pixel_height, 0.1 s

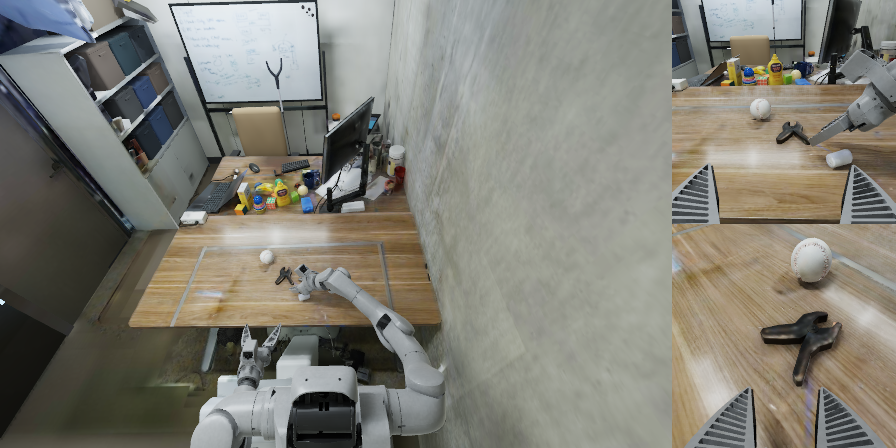R -239 1205 715, -55 74 38, 60 4 80, 57. L -322 1071 450, -4 38 93, 100 4 3, 119. Camera 1262, -2 73 68, 100 3 0

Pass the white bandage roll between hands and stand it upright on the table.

R302286063504474502510
